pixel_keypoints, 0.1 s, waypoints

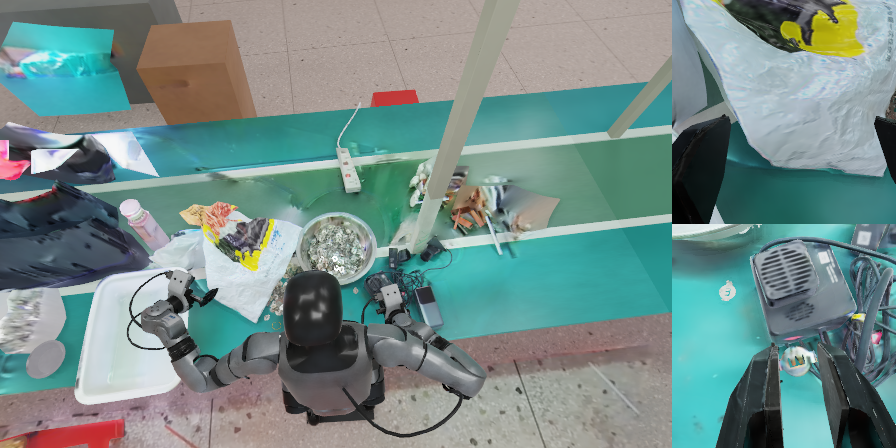R 151 235 1097, -17 -23 96, 96 -26 11, 20. L -382 176 1036, 38 -34 86, 91 32 -28, 80. Camera 1151, -2 -52 -85

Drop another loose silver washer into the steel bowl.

R557599557541567545549563542 L337624500
